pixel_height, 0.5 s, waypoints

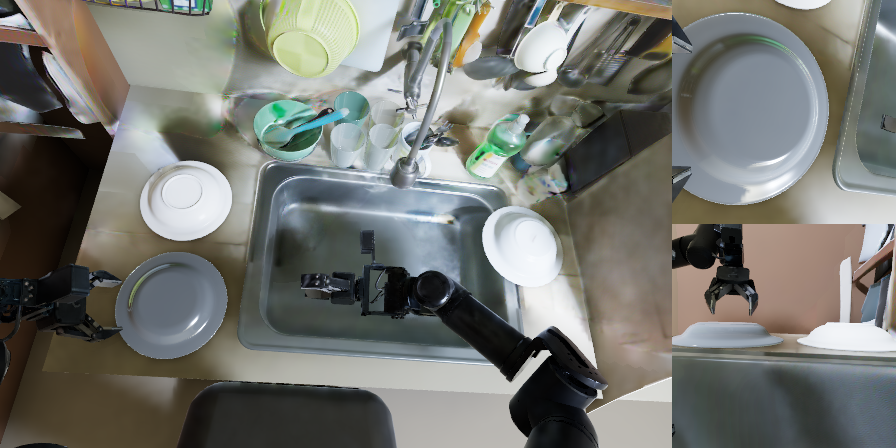R 15 819 189, -99 11 5, 11 99 4, 107. L -318 789 135, 56 82 12, 20 0 -98, 81. Camera 847, 11 92 38, 99 -12 0

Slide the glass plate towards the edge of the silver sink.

R301287017496502497500 L117307058500500500499
